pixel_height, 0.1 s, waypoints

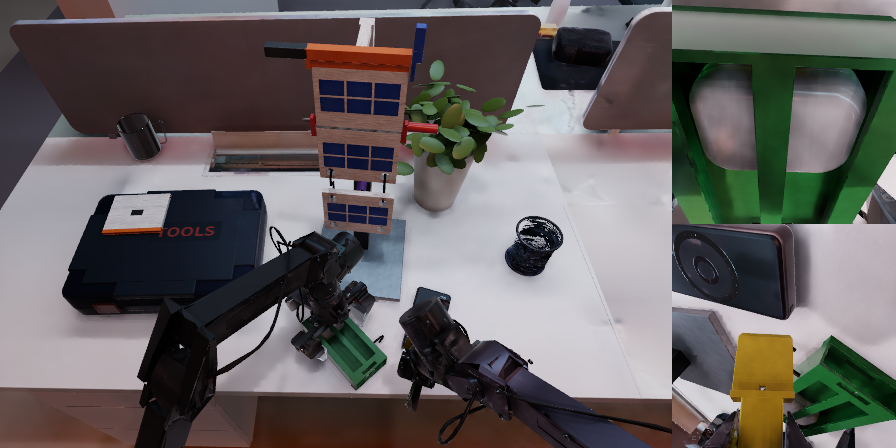R 103 706 287, -17 84 52, -37 43 -82, 20. L -14 783 332, 17 97 -18, 70 1 71, 87. Camera 815, -3 79 61, 100 3 0

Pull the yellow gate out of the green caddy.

R426345100506490478480 L343338033499508499501
